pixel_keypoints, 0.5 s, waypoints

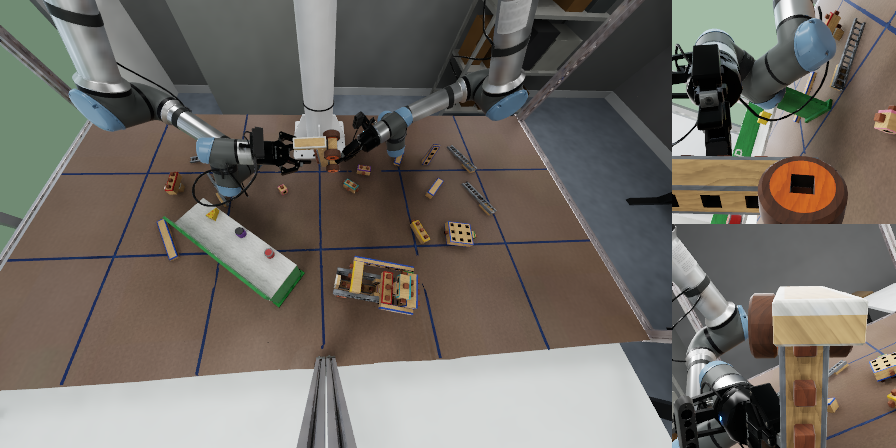R -96 -235 699, 96 -4 26, 4 100 0, 46. L 4 -243 781, -84 55 -3, -4 0 100, 31. Camera 809, 5 -42 -91

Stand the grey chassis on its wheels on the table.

R441393482478378482478412483 L527380500501406481501404520
